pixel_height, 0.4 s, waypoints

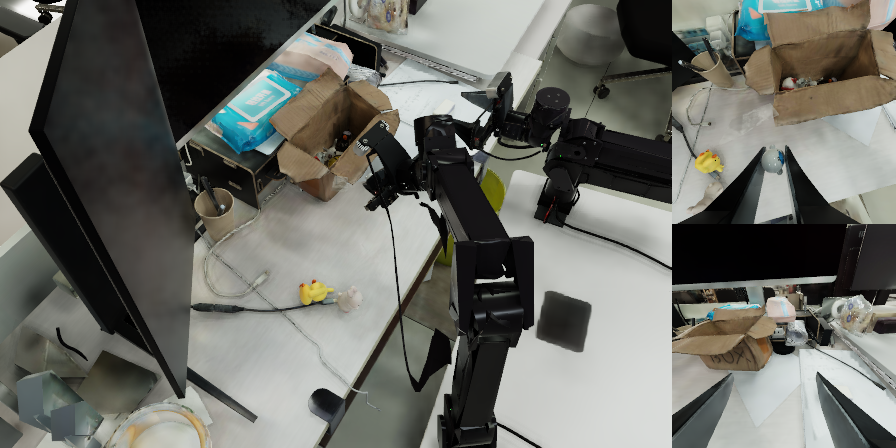R 255 836 913, -87 9 49, 50 4 87, 87. L 69 822 701, -54 69 48, 65 -1 76, 21. Camera 990, 0 81 59, 100 0 0

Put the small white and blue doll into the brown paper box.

R459108153 L344127202502516504479
